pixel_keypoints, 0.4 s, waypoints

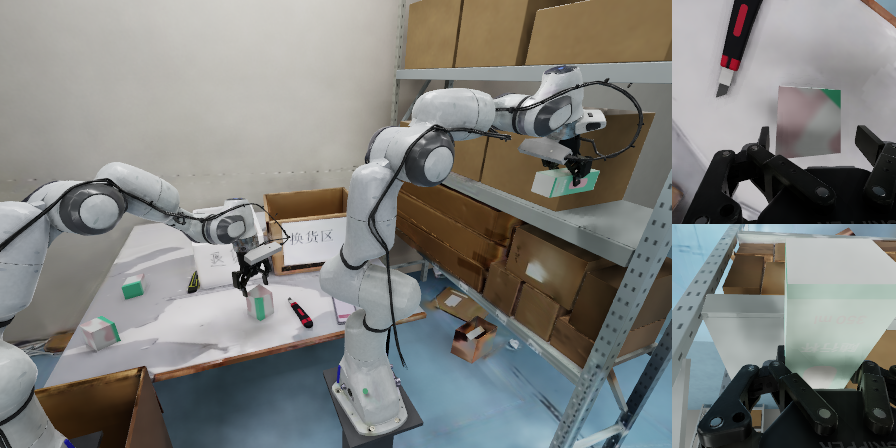R 694 -134 985, 43 71 55, -38 -42 83, 61. L -289 242 1183, 13 94 31, -62 32 -72, 88. Camera 808, 0 -91 -41

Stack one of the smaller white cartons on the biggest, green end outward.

R752400569766451565744441555 L383531473374587476405567475
